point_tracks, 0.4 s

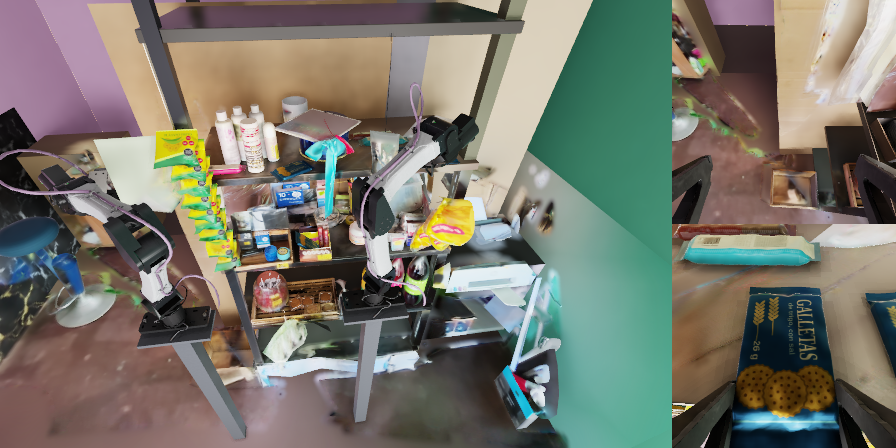R 246 -201 974, -18 -10 98, 98 -12 16, 60. L -687 -72 989, -9 -11 99, 99 -10 7, 90. Camera 1281, 0 -76 -65
0: (434.3, 154.6, 0.856)
1: (403.5, 160.2, 0.967)
2: (427.6, 158.1, 0.980)
10: (91.3, 202.6, 0.870)
11: (135.6, 199.5, 0.993)
12: (99.2, 202.8, 0.985)

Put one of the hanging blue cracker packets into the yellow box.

0: (412.7, 156.9, 0.782)
1: (399.7, 166.1, 0.908)
2: (427.8, 161.5, 0.888)
10: (91.3, 202.6, 0.870)
11: (135.6, 199.4, 0.993)
12: (99.1, 202.7, 0.985)
